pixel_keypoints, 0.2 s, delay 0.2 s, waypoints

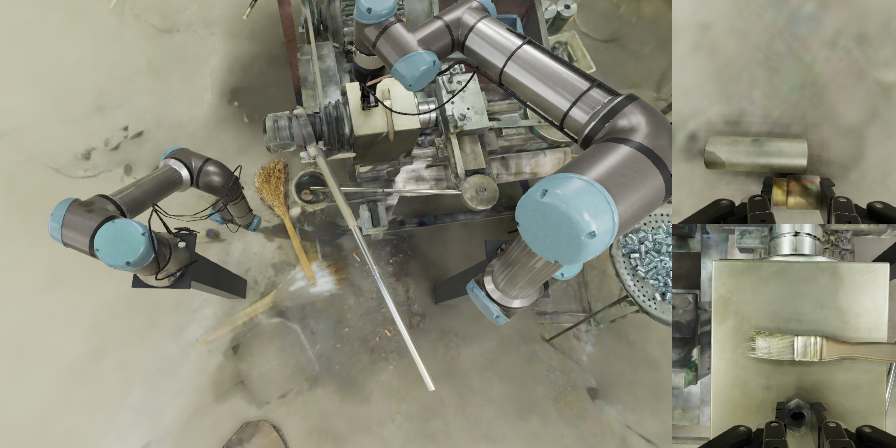R 76 -310 989, 1 27 96, 15 95 -27, 22. L -459 -75 1963, 1 27 96, -76 -62 18, 38. Camera 1885, -1 -27 -96

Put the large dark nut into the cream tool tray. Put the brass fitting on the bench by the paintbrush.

R559228425551277431553287437 L396455437401466439404470443
